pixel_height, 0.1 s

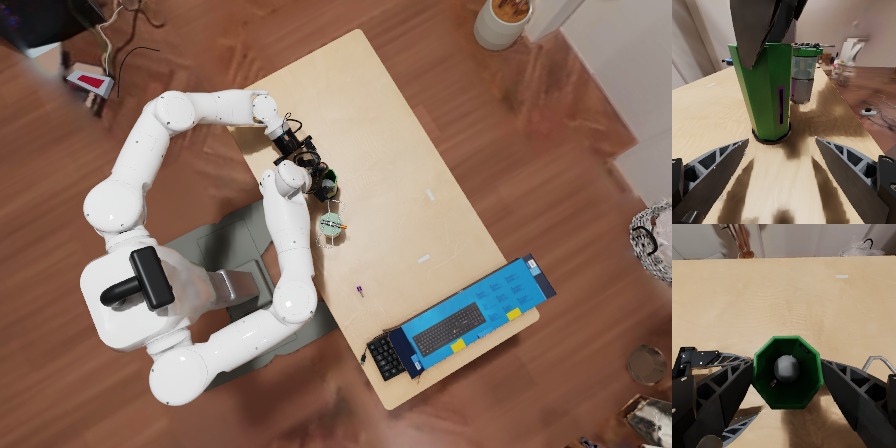R -32 1277 318, 45 85 25, 50 -1 -86, 68. L -91 1357 361, 55 45 -70, -79 0 -61, 82. Camera 1407, 0 99 14, 100 0 0

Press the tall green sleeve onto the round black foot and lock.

R325180129500500500515 L308173049500500500501
